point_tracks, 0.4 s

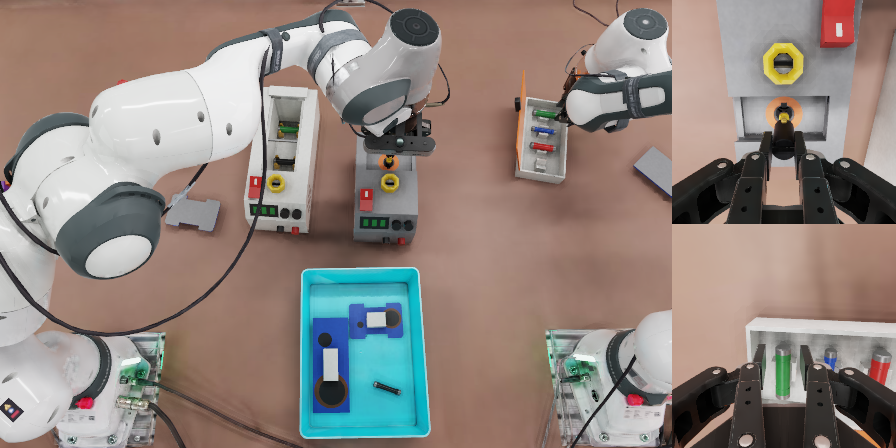R 540 -270 1141, 5 19 98, -18 97 -18, 31. L 116 -163 981, 2 30 95, -100 -4 3, 20. Camera 1054, -1 -32 -95
0: (583.9, 87.6, 1.024)
1: (561.7, 101.6, 1.146)
2: (559.7, 121.2, 1.137)
10: (398.4, 114.8, 0.866)
11: (382.4, 144.8, 0.981)
12: (401.7, 145.5, 0.980)

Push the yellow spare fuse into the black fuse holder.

0: (583.9, 87.7, 1.024)
1: (561.7, 101.5, 1.146)
2: (559.6, 121.3, 1.137)
10: (398.1, 117.9, 0.877)
11: (387.1, 147.4, 0.992)
12: (396.8, 147.7, 0.991)
